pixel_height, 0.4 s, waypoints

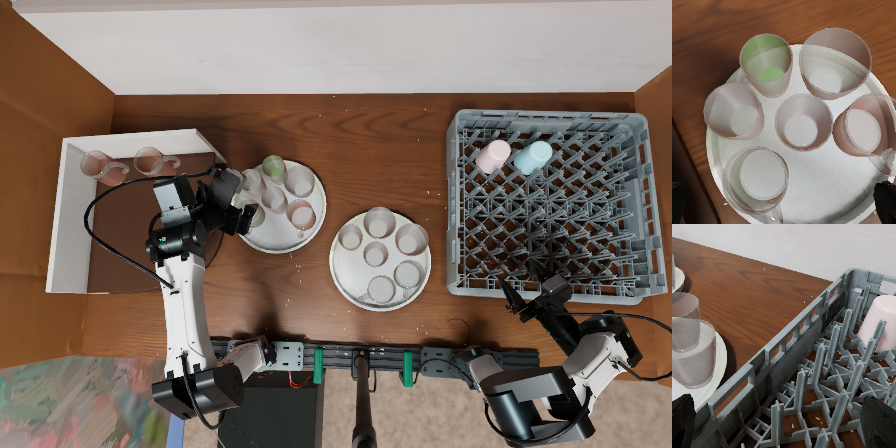R 343 835 58, -47 25 84, 87 0 49, 72. L -272 802 224, 26 80 54, 88 3 -47, 83. Camera 1042, -6 98 20, 100 6 0

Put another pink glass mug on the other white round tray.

R518274207500500500501 L172169273525502489501
